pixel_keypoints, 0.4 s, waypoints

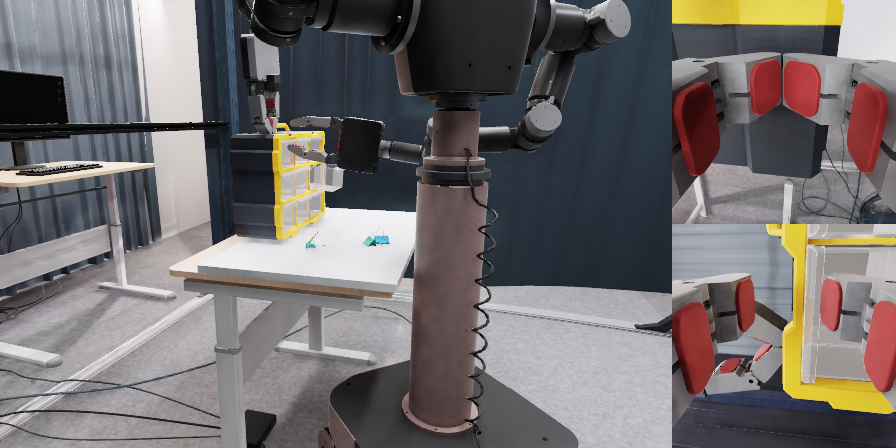R -125 -263 1329, -95 -20 25, -14 96 24, 54. L -195 -256 1289, 3 93 35, -33 34 -88, 4. Camera 355, 0 -97 -23

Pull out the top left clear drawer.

R496375499459348500456382499 L428302500431368503433365497
